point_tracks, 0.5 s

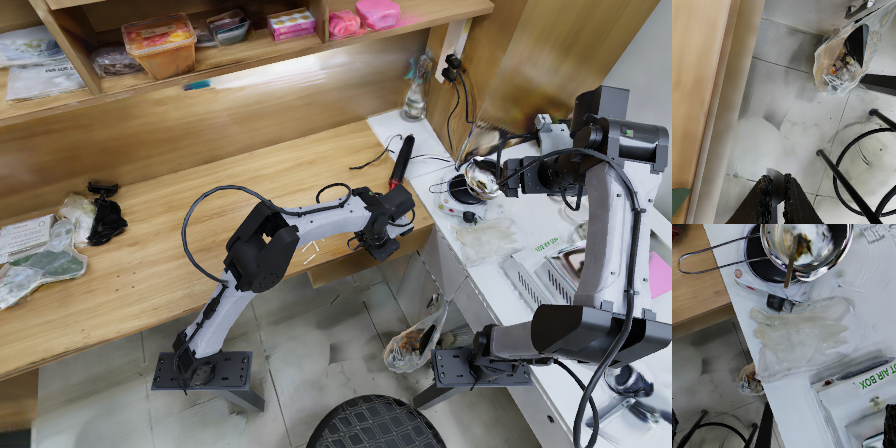R 372 -75 701, 0 10 99, 100 -1 0, 94. L 115 74 939, 21 44 87, 59 65 -47, 9. Camera 857, 0 -54 -84
0: (566.0, 169.9, 0.581)
1: (497.8, 185.7, 0.701)
2: (556.5, 185.1, 0.700)
10: (374.9, 233.0, 0.834)
11: (383.7, 256.1, 0.932)
12: (376.6, 248.5, 0.946)

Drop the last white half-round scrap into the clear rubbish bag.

0: (566.0, 169.9, 0.581)
1: (497.8, 185.7, 0.701)
2: (556.4, 185.1, 0.700)
10: (429.9, 280.0, 0.795)
11: (444.7, 295.2, 0.886)
12: (439.7, 285.9, 0.899)
